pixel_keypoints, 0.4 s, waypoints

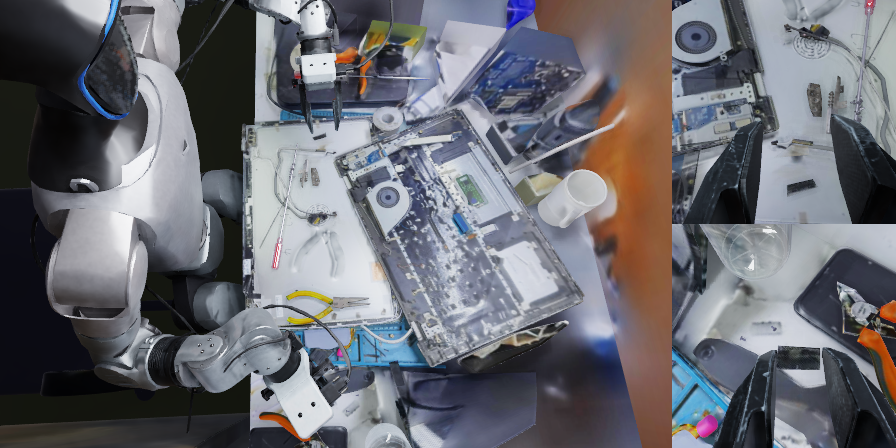R -19 258 611, 46 70 54, -79 60 -12, 23. L -20 -163 711, 9 93 35, -99 11 -2, 34. Camera 712, 0 -32 -95

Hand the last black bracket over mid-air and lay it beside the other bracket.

R433669441507679458498695474 L489276496479394460509391457
